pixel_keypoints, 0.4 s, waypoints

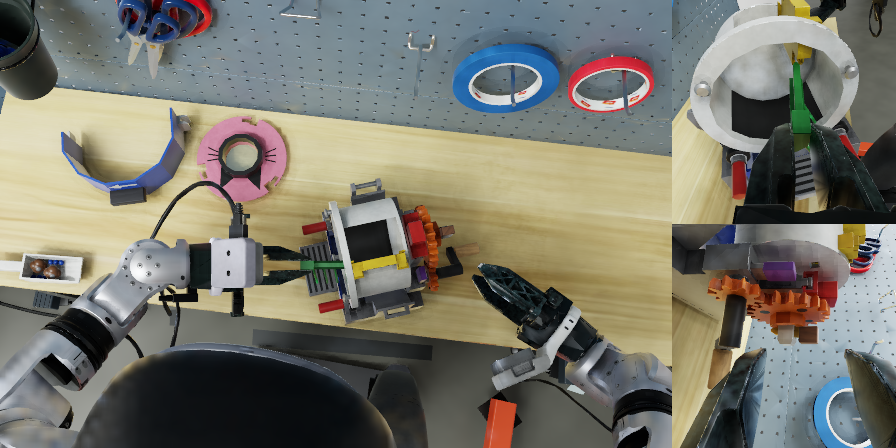R 168 60 683, -77 -57 27, -7 -34 -94, 45. L -39 48 690, 94 2 34, 1 100 -9, 10. Camera 811, 0 -23 -97

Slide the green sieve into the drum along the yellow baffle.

R741680499643592503653568497 L325554484434568492434541492
